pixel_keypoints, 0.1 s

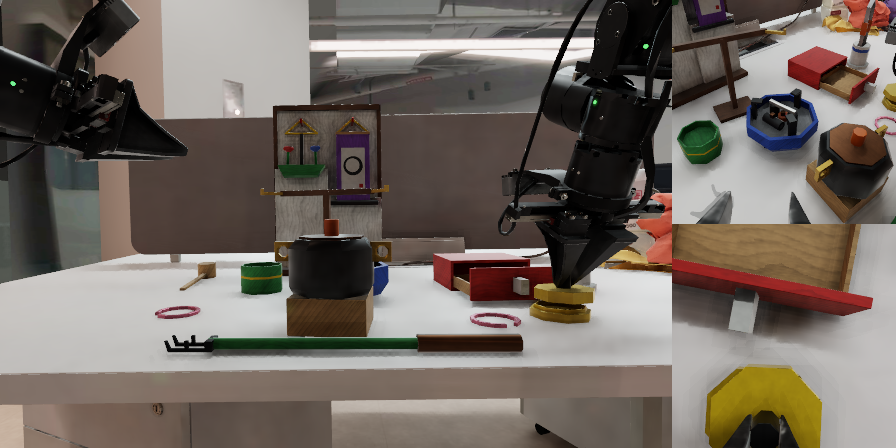R 249 55 455, -6 90 44, 98 -2 17, 12. L -163 -72 402, 69 23 68, 70 2 -71, 28. Camera 118, -2 -100 -3

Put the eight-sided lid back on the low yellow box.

R762418488717576494734575489 L180305500343383496320392504
